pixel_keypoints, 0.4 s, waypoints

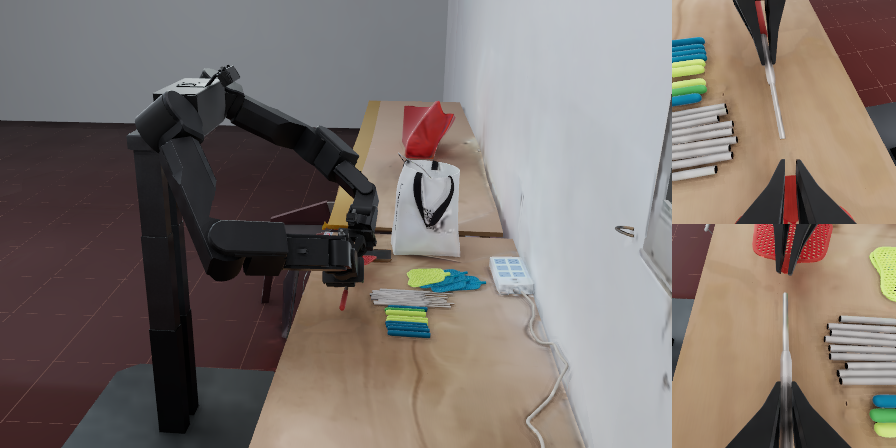R 28 150 1780, 12 43 90, 99 -3 -11, 8. L 41 107 1898, -22 84 -50, -95 -8 30, 8. Camera 821, 0 -94 -34

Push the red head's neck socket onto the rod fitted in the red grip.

R507561500507587500515587500 L522506499511560496519562498
